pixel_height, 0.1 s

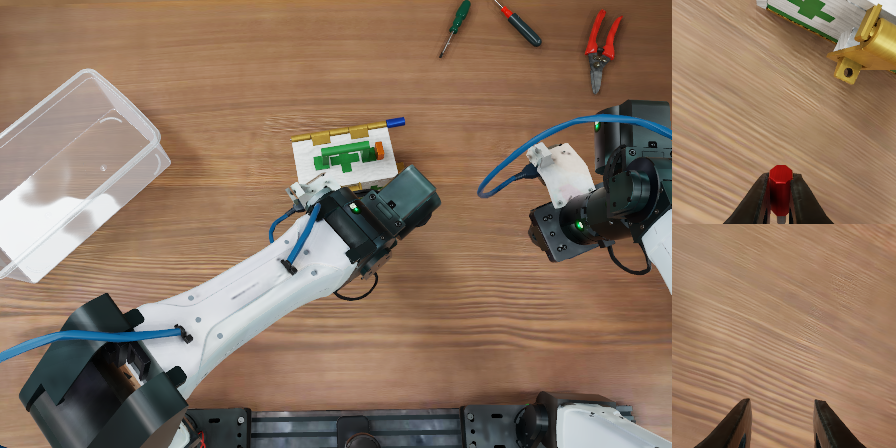R 278 640 196, -7 98 16, 92 0 39, 30. L 15 689 192, -4 96 28, 83 -12 55, 9. Camera 786, 0 95 31, 100 0 0

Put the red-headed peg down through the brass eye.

R547231146500500500501 L345234104524504514493
